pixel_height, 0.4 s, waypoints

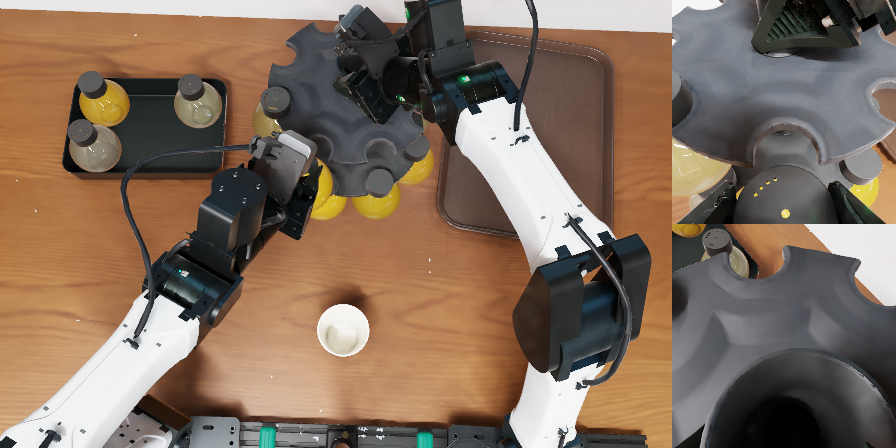R 30 674 451, -60 64 47, 60 -3 80, 39. L -33 675 316, 44 41 80, 87 1 -49, 42. Camera 905, 2 94 33, 100 -2 0

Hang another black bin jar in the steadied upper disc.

R350078231499501499494 L306163239502499498495
